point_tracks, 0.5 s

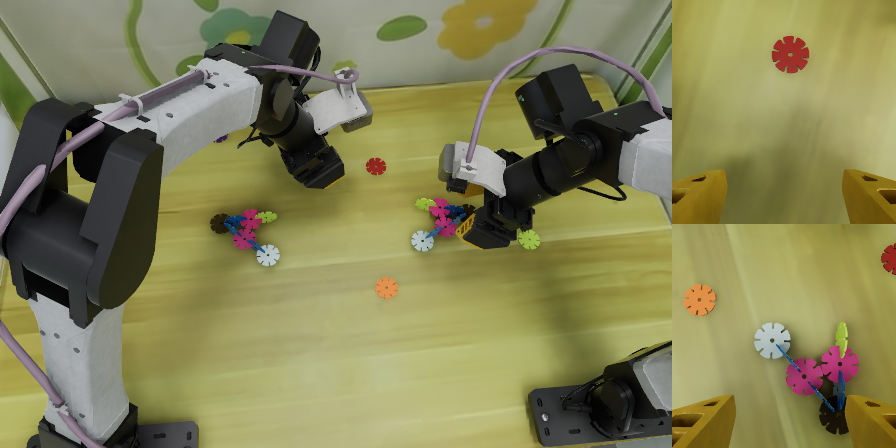R 176 -17 730, -54 32 78, 15 -88 46, 56. L -19 -101 782, 40 24 89, 41 82 -40, 58. Camera 736, 4 -44 -90
0: (539.8, 177.3, 0.636)
1: (464.8, 236.3, 0.713)
2: (467.1, 187.6, 0.747)
10: (283.0, 120.8, 0.675)
11: (334.0, 175.6, 0.766)
12: (312.5, 134.2, 0.798)

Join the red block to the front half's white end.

0: (509.9, 185.7, 0.662)
1: (444.3, 246.0, 0.734)
2: (437.8, 203.9, 0.764)
10: (318.6, 114.2, 0.710)
11: (363.0, 170.1, 0.796)
12: (352.9, 132.9, 0.825)
